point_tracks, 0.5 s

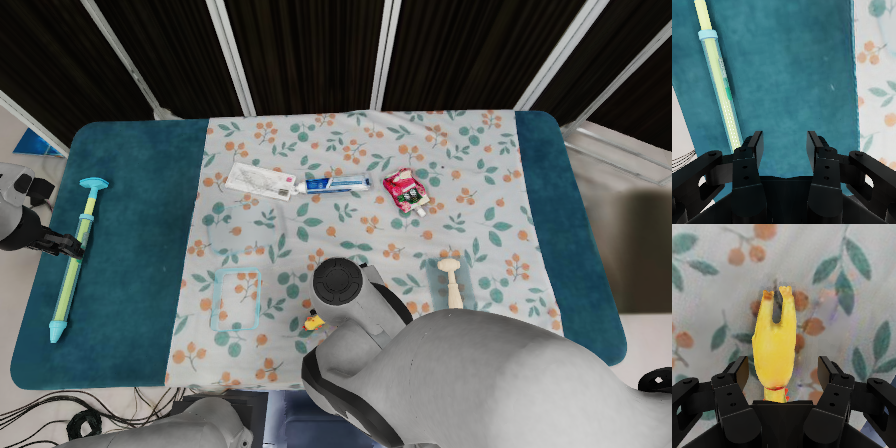R 6 197 799, 1 37 93, 41 84 -34, 62. L -522 50 694, 0 38 93, 99 15 -6, 40. Camera 869, 1 -37 -93
0: (338.4, 304.6, 0.687)
1: (331.2, 296.3, 0.813)
2: (346.7, 330.7, 0.785)
10: (12.3, 227.3, 0.583)
11: (78.8, 252.6, 0.692)
12: (49.5, 247.8, 0.696)

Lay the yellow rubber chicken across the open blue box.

0: (335.0, 303.1, 0.716)
1: (327.9, 295.7, 0.841)
2: (342.0, 329.3, 0.813)
